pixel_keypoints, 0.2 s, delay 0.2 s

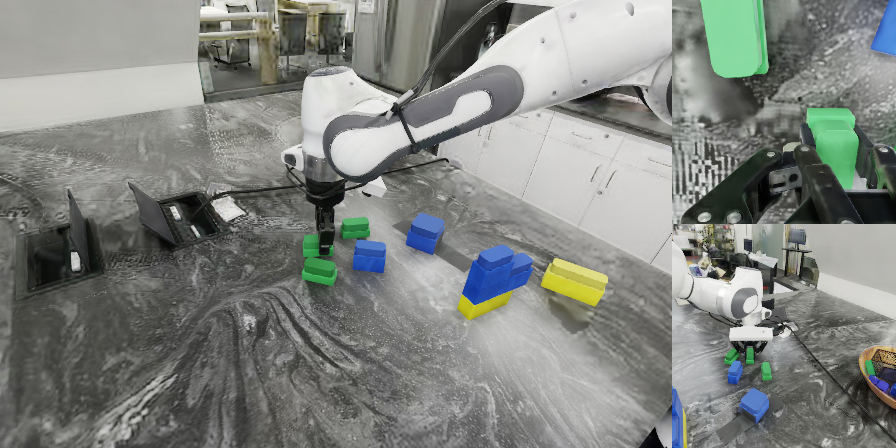R -25 43 766, -4 82 57, 11 57 -81, 31. Camera 499, 4 -82 -57

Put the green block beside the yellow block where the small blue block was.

R508409464505485451506494483
